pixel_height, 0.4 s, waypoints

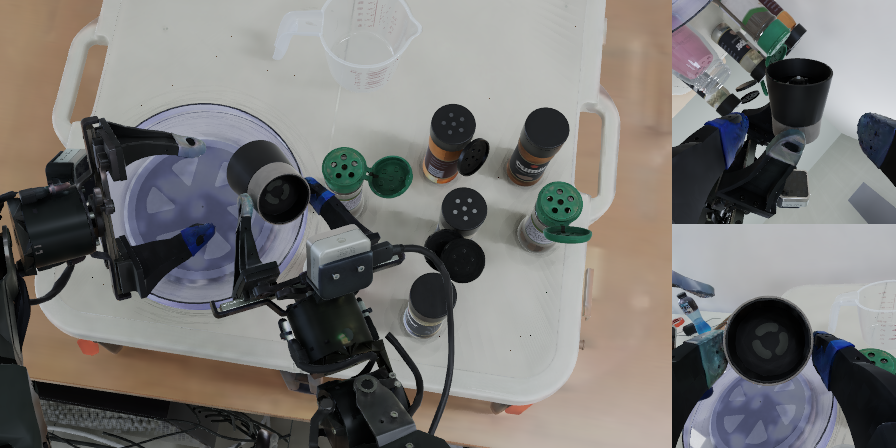R -49 745 258, -36 1 93, 90 26 34, 50. L -112 751 263, 90 26 34, -4 -74 67, 72. Camera 911, 0 96 30, 100 0 0

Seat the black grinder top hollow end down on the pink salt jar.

R275193167500500500458 L202187162500499500499
